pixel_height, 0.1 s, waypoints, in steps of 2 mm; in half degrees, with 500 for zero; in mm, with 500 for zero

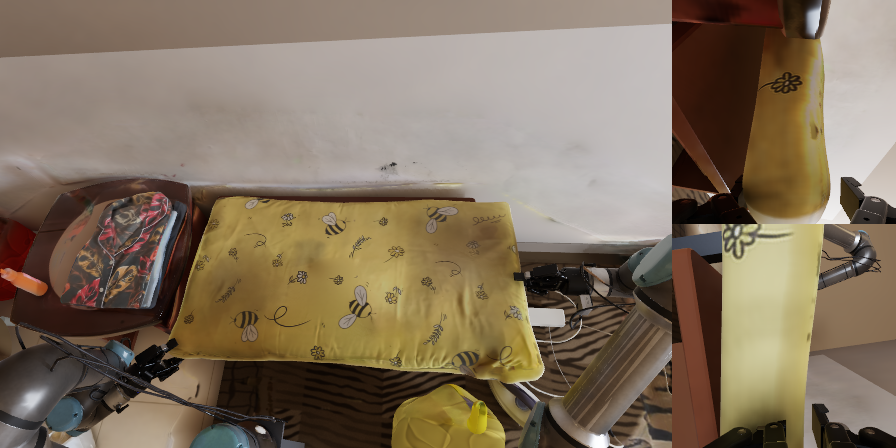R 339 1171 436, -100 0 10, 1 -99 14, 25. L -584 1155 278, 79 10 61, 1 -99 14, 76. Camera 1687, -12 87 48, 99 13 0

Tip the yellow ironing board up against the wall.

R519278263496500500476 L178346276500500500460
